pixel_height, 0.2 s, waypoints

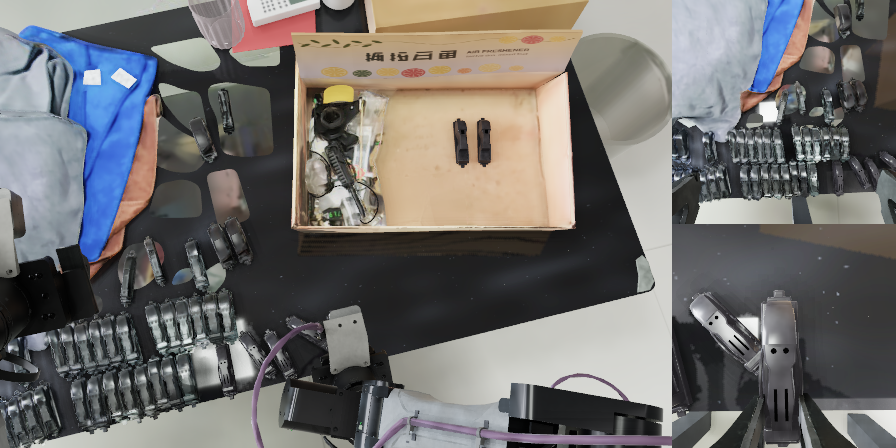R 11 945 73, -14 86 49, 97 2 23, 17. L -303 641 127, -9 88 47, 98 -1 21, 90. Camera 1005, 0 96 27, 100 0 0

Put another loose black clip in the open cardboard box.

R358335118499501497496 L035276364
